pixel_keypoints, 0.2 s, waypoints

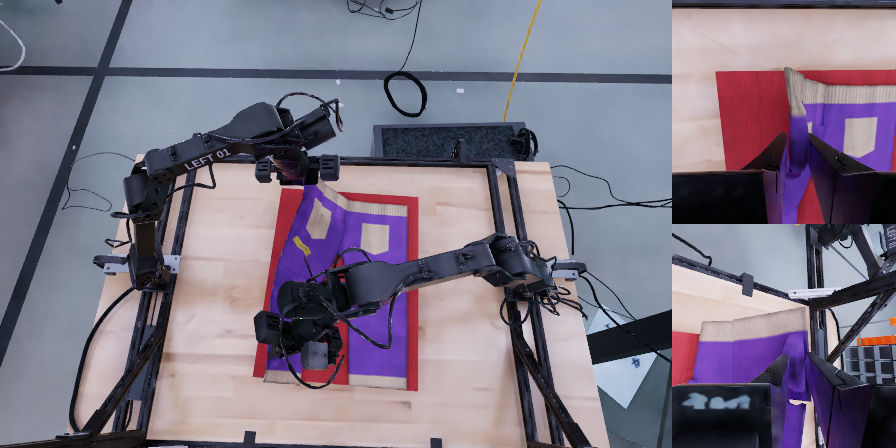R -108 242 760, -61 66 43, -75 -31 -59, 11. L -65 -94 906, 22 26 94, 97 0 -23, 12. Camera 1020, -1 -40 -92

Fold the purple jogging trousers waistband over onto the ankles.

R491638485455693479446691487 L457398483482432484473433482
